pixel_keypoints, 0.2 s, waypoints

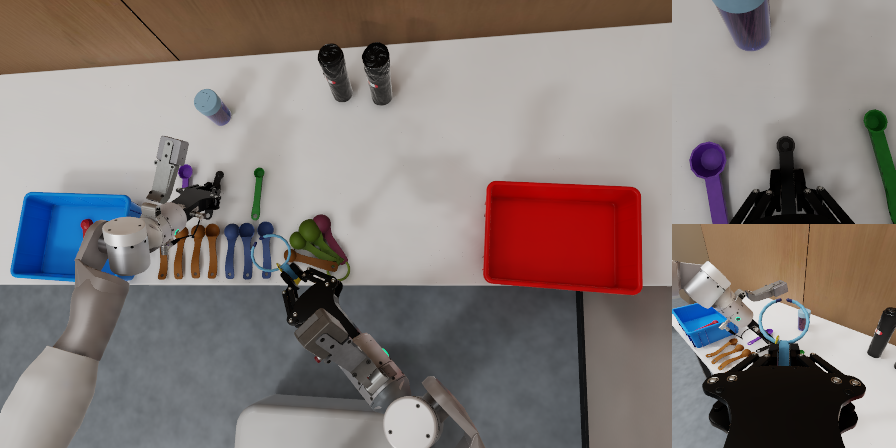R -64 72 660, -61 -64 47, 72 -69 -1, 11. L -251 -74 931, 27 -42 86, 96 21 -20, 12. Camera 861, -17 -18 -97

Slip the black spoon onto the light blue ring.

R489705525454597522465588520 L345482500383448501374445499
